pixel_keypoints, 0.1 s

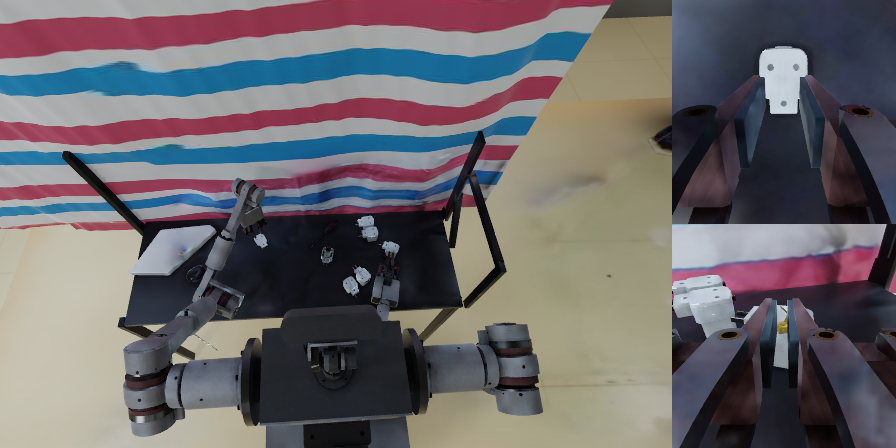R 198 118 1346, 21 -73 65, 98 19 -10, 6. L -297 33 1406, 0 47 88, 83 -49 26, 21. Camera 1314, 0 -48 -88

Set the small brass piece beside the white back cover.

R542585504543543502547544503 L416491502428509503416519501
